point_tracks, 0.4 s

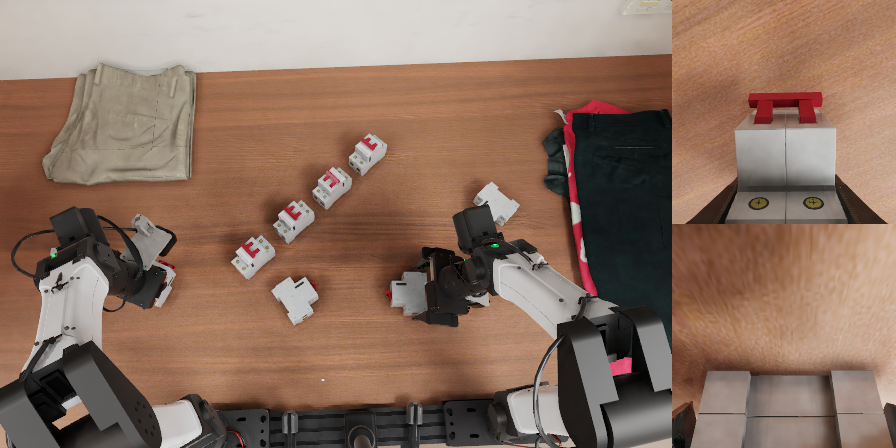R 153 128 892, -49 32 81, -1 93 -37, 90. L -328 104 866, 7 18 98, 92 36 -14, 36. Camera 904, -1 -36 -93
0: (464.7, 278.7, 0.795)
1: (417.2, 264.7, 0.913)
2: (420.6, 323.2, 0.872)
10: (118.1, 277.6, 0.748)
11: (166.5, 288.1, 0.862)
12: (139.1, 276.1, 0.870)

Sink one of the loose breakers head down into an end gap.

0: (464.3, 279.2, 0.796)
1: (417.1, 265.6, 0.914)
2: (420.5, 323.8, 0.874)
10: (121.4, 280.3, 0.755)
11: (166.8, 290.9, 0.869)
12: (145.2, 281.5, 0.876)
